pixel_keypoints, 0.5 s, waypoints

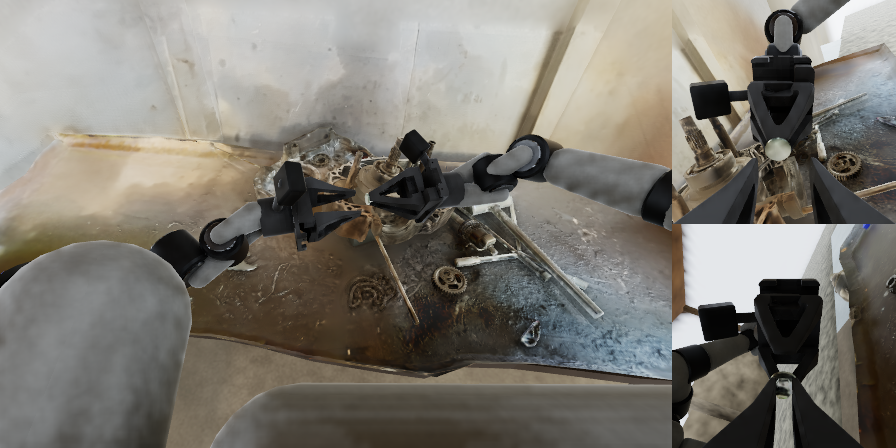R 61 -40 511, -97 12 -20, -14 40 91, 10. L 22 -30 502, 97 -16 16, 21 91 -36, 32. Base. Camera 550, 0 -70 -72

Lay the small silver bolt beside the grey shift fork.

R607450499539456507536466490 L435489499519491501512450498
